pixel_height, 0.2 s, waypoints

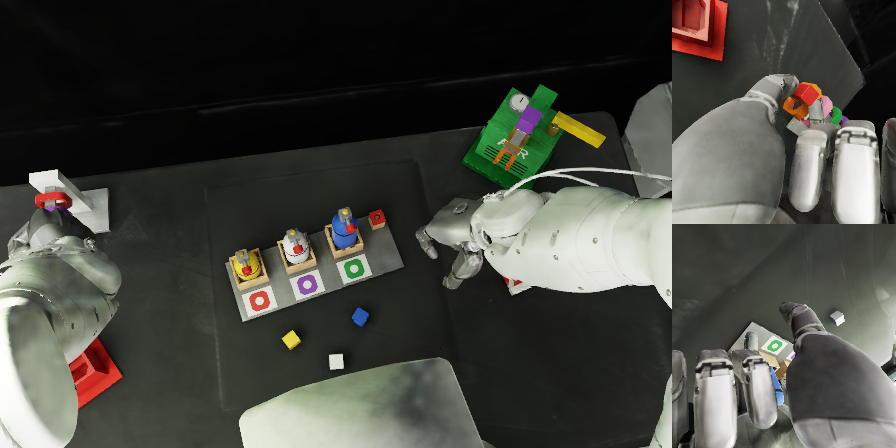R 168 928 253, 5 96 -28, 31 -28 -91, 40, tips -55 -70 201, -51 -118 200, -27 -76 100, -7 -79 93, 14 -82 85. L -429 877 236, -69 71 -14, -18 1 98, 22, tips -45 80 194, -44 110 194, -26 77 98, -6 78 94, 16 80 88. Camera 1028, 0 94 33, 100 0 0

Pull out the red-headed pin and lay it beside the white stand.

R444266100500500500503t500500500i500500500l500500500 L046269148500500500478t502505498i502495498m500500500
